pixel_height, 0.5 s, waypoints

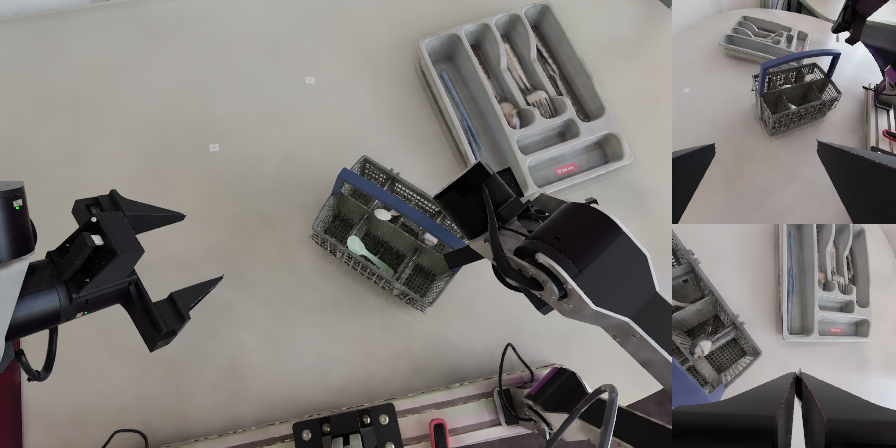R 228 533 144, 33 85 42, 85 -46 27, 4. L -157 468 94, 59 70 40, 57 -1 -82, 87. Camera 761, 0 97 26, 100 0 0

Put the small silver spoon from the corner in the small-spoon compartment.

R556166153468451470496 L194250293500500500500
